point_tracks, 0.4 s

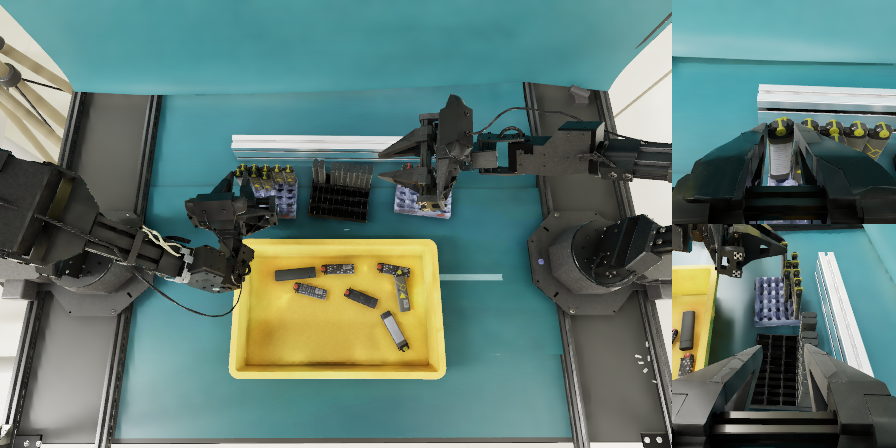R 82 -99 681, -92 4 40, 8 -96 28, 31. L -183 -89 762, -2 -87 50, 100 -3 -1, 19. Camera 806, 1 -29 -96
0: (459.5, 157.4, 0.634)
1: (384.2, 178.8, 0.674)
2: (385.7, 150.9, 0.689)
10: (231.1, 232.7, 0.702)
11: (248.5, 176.0, 0.762)
12: (227.6, 176.7, 0.762)

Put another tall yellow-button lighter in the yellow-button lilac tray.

0: (459.5, 157.4, 0.634)
1: (384.2, 179.1, 0.674)
2: (385.7, 150.5, 0.689)
10: (219.9, 230.1, 0.699)
11: (244.1, 175.5, 0.759)
12: (231.0, 174.0, 0.761)
